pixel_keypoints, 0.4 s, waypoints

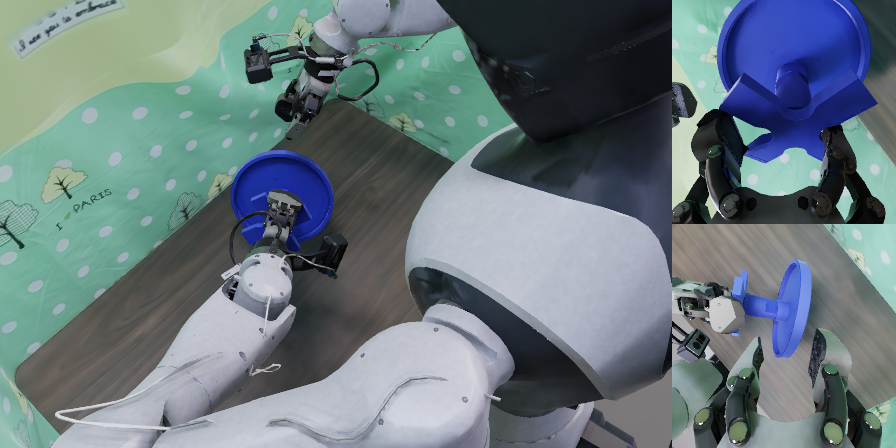R -82 -172 942, -48 67 56, -18 -70 69, 49. L -104 -14 977, 3 -54 84, -31 80 52, 82. Camera 1015, 0 -56 -83

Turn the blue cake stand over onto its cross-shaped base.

R485268498456372496451336500 L430558497425504477426466487
